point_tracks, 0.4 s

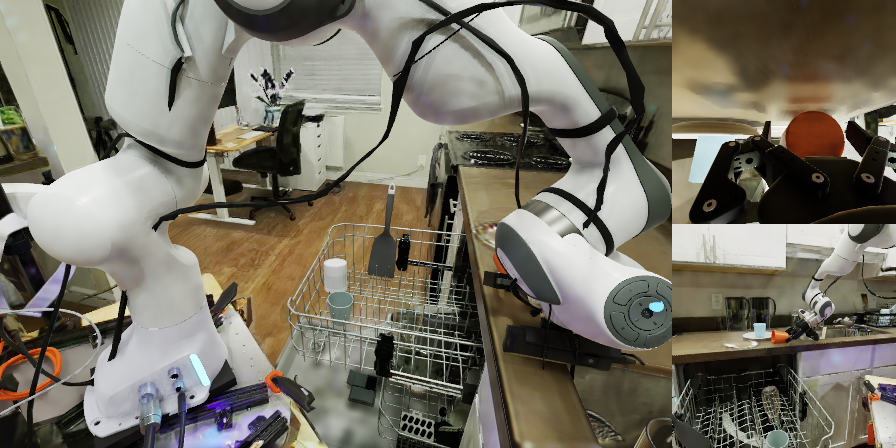R 359 115 633, 22 10 97, -96 -13 23, 88. Camera 410, 0 -89 -46
0: (544.3, 288.3, 0.517)
1: (550.1, 287.8, 0.621)
2: (489.7, 278.2, 0.646)

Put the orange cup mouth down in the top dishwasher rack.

0: (543.9, 285.1, 0.514)
1: (550.2, 284.1, 0.618)
2: (489.2, 275.2, 0.643)
